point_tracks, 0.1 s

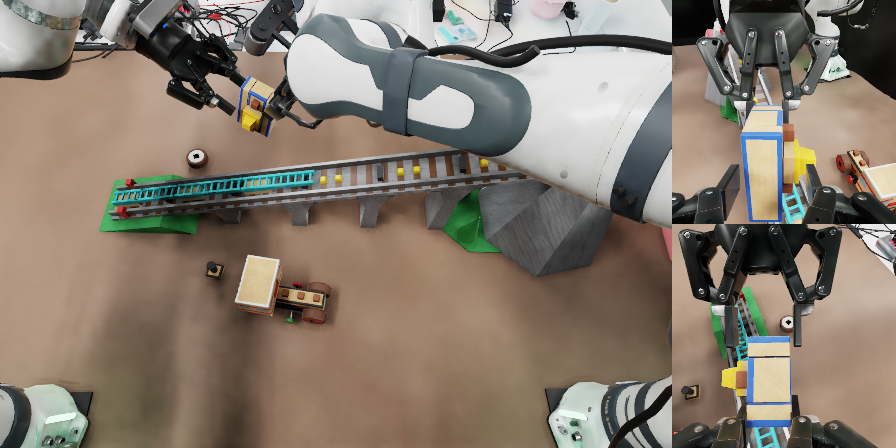R -106 -205 692, -53 21 82, 37 -81 45, 32. L -172 -222 697, 78 53 32, -37 81 -46, 57. Camera 847, 3 -45 -89
0: (307.5, 69.3, 0.594)
1: (268.0, 116.4, 0.681)
2: (281.1, 96.2, 0.704)
10: (175.0, 50.8, 0.659)
11: (226.8, 111.8, 0.680)
12: (248.0, 82.5, 0.715)

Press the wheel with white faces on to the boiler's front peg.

0: (305.5, 68.2, 0.587)
1: (269.5, 109.6, 0.680)
2: (274.7, 101.6, 0.689)
10: (175.0, 50.8, 0.659)
11: (226.8, 111.9, 0.680)
12: (247.9, 82.5, 0.715)
